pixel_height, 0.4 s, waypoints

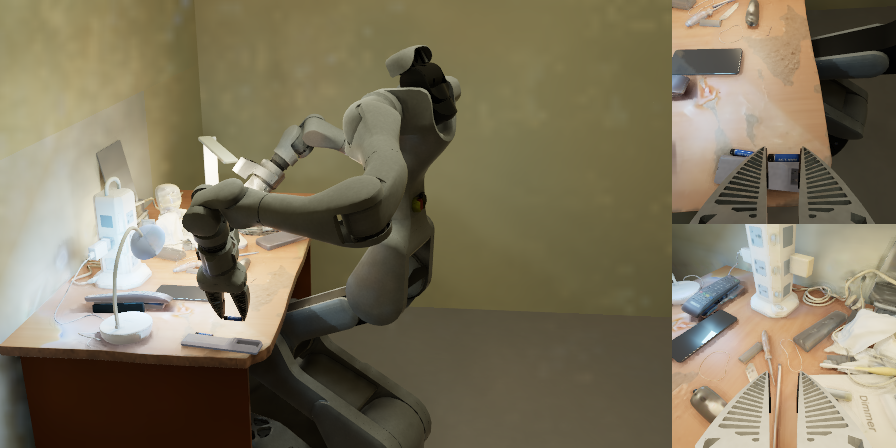R -328 728 1953, -64 71 -30, -42 0 91, 36. L -233 743 1449, 5 89 45, 99 1 -14, 42. Base. Camera 818, 0 34 94, 100 0 0

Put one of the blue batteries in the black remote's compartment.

R223229090500500500499 L243320070500506498494 B500500500
